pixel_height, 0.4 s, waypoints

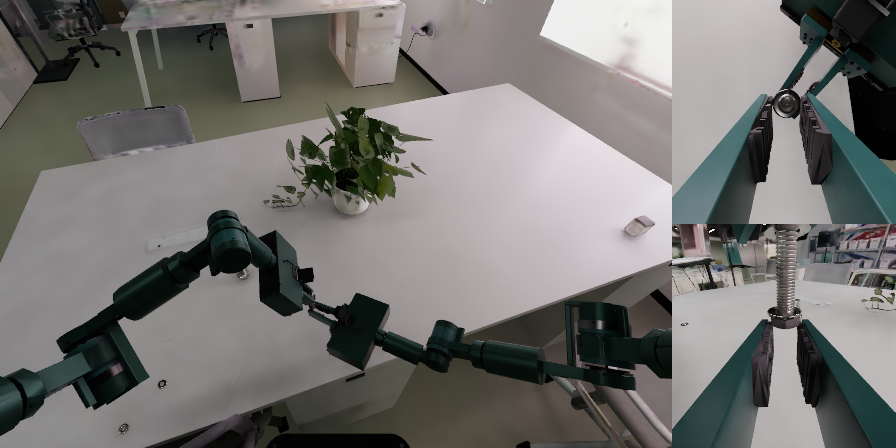R -52 732 365, -87 15 47, 48 0 88, 16. L -70 666 368, 39 92 7, 18 0 -98, 19. Base. Camera 853, 0 75 66, 100 0 0

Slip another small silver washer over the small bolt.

R315311123501499500484 L307298174500501499494
